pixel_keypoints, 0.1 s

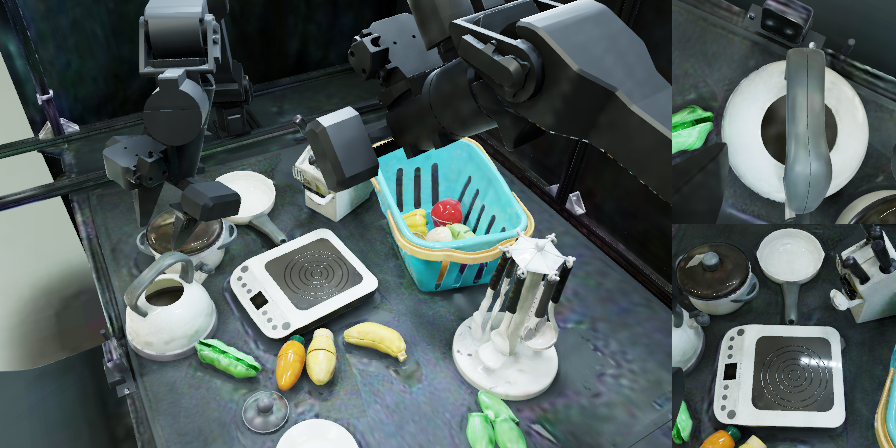R 34 -82 586, -43 9 90, 82 -39 42, 86. L -217 6 737, -29 88 37, -77 -44 45, 60. Camera 672, 0 -74 -67

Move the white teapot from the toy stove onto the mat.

R605330500491404500575351500 L346356492306471494349516490
